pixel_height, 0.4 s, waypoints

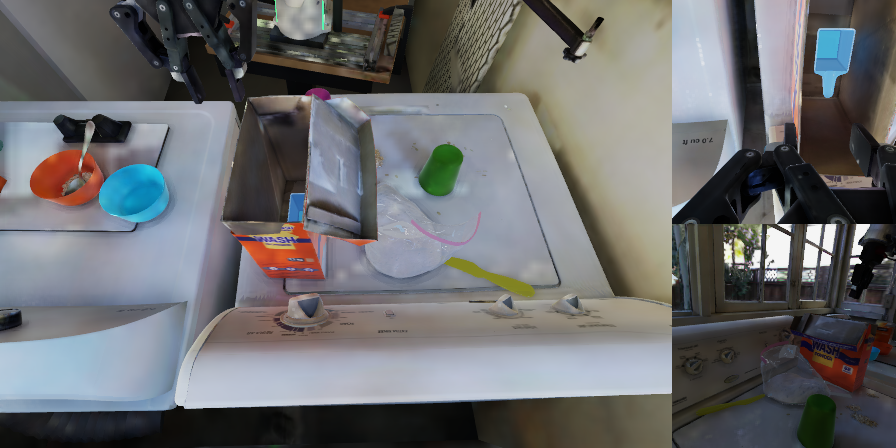R -136 252 304, 9 97 -21, 100 -9 -3, 46. Camera 555, 1 89 46, 100 -1 0

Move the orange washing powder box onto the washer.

done
